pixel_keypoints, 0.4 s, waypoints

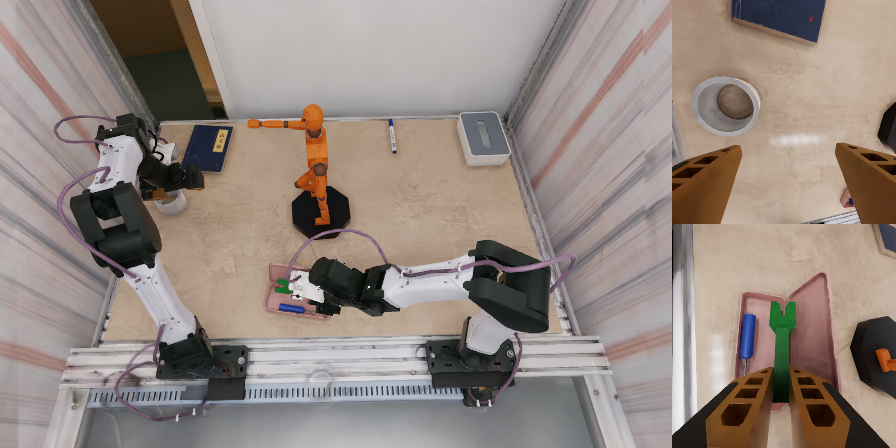R -55 157 916, -56 10 82, 15 -96 23, 14. L -402 -87 1005, 19 31 93, 97 -21 -13, 93. Camera 939, 0 -50 -87

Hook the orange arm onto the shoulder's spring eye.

R504604495473607494474595491 L308408511353437519308456495
